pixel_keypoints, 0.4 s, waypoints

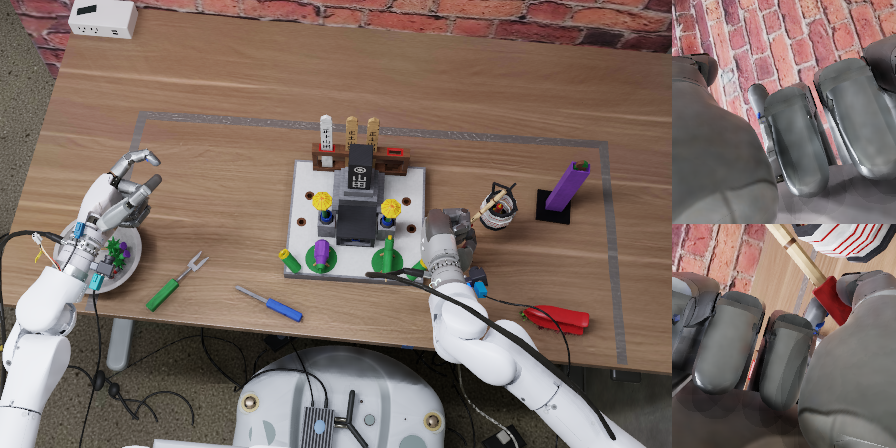R 238 5 1291, 68 -30 67, 59 77 -26, 13, tips -21 -152 236, -19 -172 236, -2 -142 143, 18 -144 136, 36 -150 126. L -294 -85 1153, 94 -33 -6, -21 -71 67, 29, tips -46 144 231, -45 179 231, -14 143 136, 7 145 130, 26 151 122. Camera 1352, 0 -38 -92

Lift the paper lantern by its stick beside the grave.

R585544507620507506627519509t500500500i500500500m500500500r500500500 L254458500321407502322439499t500501500i500500500m500500500l500500500
